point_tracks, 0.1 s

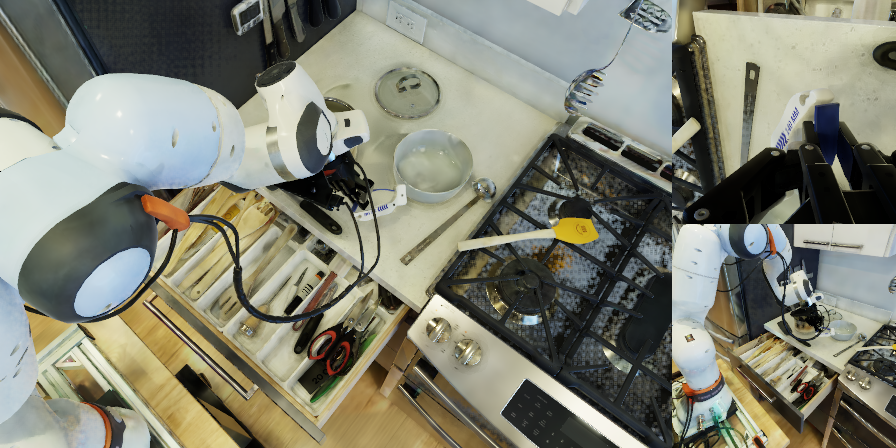R 48 -47 986, 42 51 75, -71 -33 62, 18. Camera 979, 0 -46 -89
0: (335.2, 165.1, 0.896)
1: (366.7, 203.7, 0.974)
2: (353.0, 198.1, 0.998)

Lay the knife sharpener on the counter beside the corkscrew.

0: (338.4, 180.3, 0.931)
1: (366.5, 216.2, 1.011)
2: (359.9, 212.8, 1.025)
